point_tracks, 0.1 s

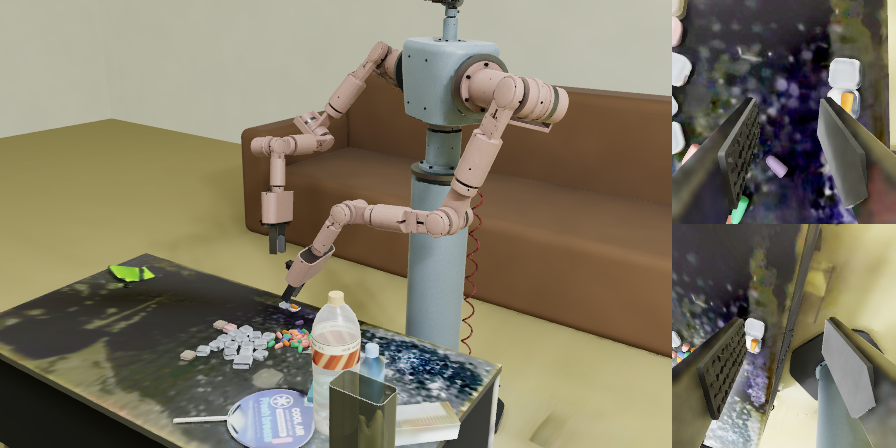R -185 80 2101, -1 100 9, 37 -8 93, 49. L -135 207 1941, -45 72 53, 49 -29 82, 36. Camera 943, 0 -94 -34
0: (277.7, 211.4, 2.090)
1: (272.6, 250.4, 2.069)
2: (282.4, 247.9, 2.133)
10: (307.7, 266.7, 1.878)
11: (295.2, 291.2, 1.964)
12: (284.8, 298.4, 1.918)

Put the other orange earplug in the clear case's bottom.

0: (277.7, 211.5, 2.090)
1: (272.5, 250.5, 2.069)
2: (282.5, 247.9, 2.133)
10: (307.6, 268.3, 1.865)
11: (294.9, 293.2, 1.950)
12: (284.8, 300.7, 1.903)
